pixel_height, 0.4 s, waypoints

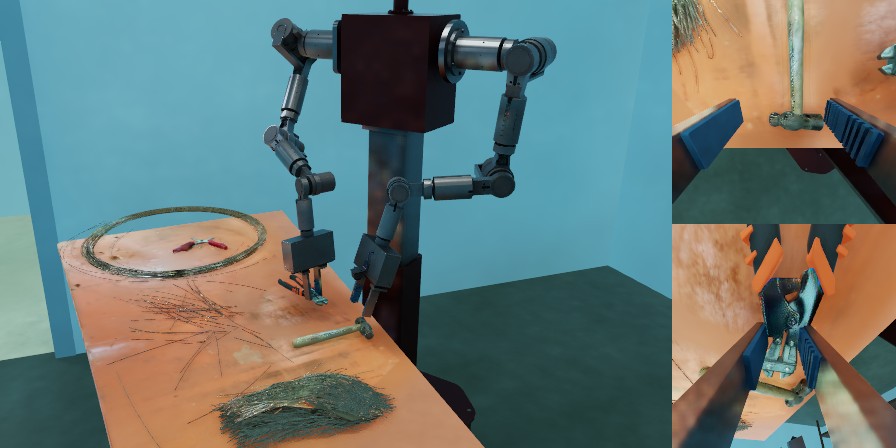R -62 779 1579, 9 99 -11, 76 0 65, 26. L 64 741 1439, -30 95 -10, -34 -1 94, 73. Base. Head -33 57. Camera 839, 0 34 94, 100 0 0

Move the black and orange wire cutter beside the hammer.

R309293059500532500474 L361304098500500500501 B500500500
